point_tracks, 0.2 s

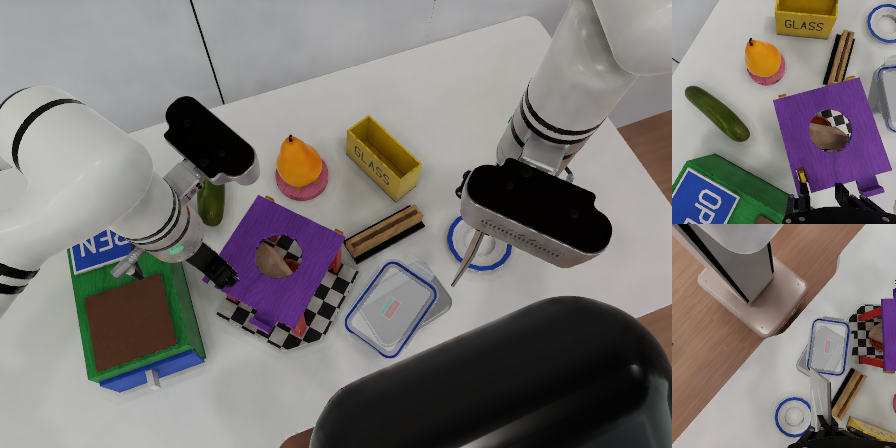R 164 -2 563, 0 41 91, -89 -43 19, 4. L -144 50 626, 7 31 95, 73 63 -26, 35. Camera 767, 0 -41 -91
0: (523.7, 166.0, 0.454)
1: (497.5, 227.2, 0.561)
2: (476.8, 217.9, 0.566)
10: (180.5, 237.6, 0.512)
11: (231.8, 280.8, 0.619)
12: (200.9, 250.9, 0.633)

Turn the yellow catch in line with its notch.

0: (524.2, 165.9, 0.454)
1: (496.0, 226.5, 0.562)
2: (478.7, 218.6, 0.565)
10: (165.9, 258.3, 0.495)
11: (228.6, 297.5, 0.601)
12: (200.3, 252.6, 0.619)
